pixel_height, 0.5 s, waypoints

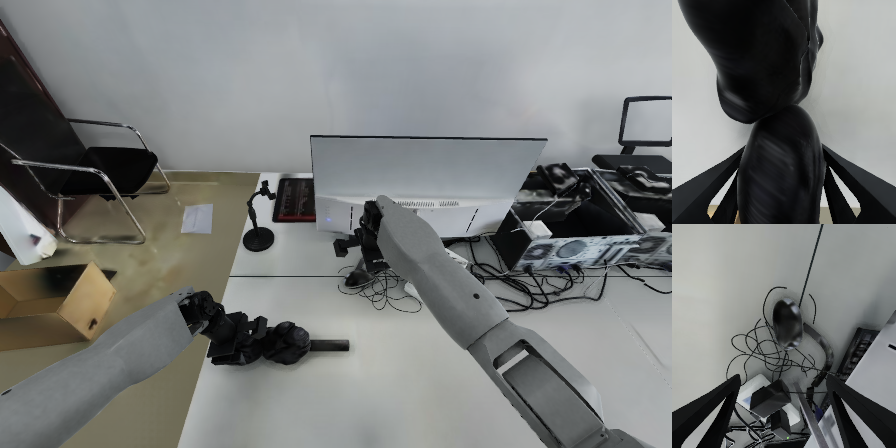R 99 669 543, -3 99 16, -21 -16 96, 89. L -232 763 326, 30 95 0, 3 -1 -100, 69. Base. Camera 811, 0 70 72, 100 -1 0

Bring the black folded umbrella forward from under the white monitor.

R365258138496492496500 L244349047500500500459 B500500500
